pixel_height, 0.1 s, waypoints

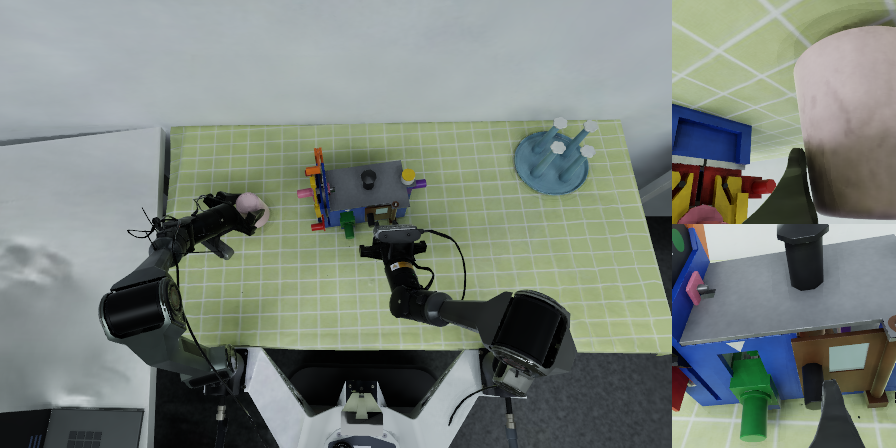R 63 894 305, -15 50 86, 99 14 9, 33. L -266 923 373, 41 70 58, -81 -1 59, 63. Camera 999, -5 94 33, 100 6 0

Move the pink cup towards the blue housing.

R387227105500500499499 L250209072499501500485
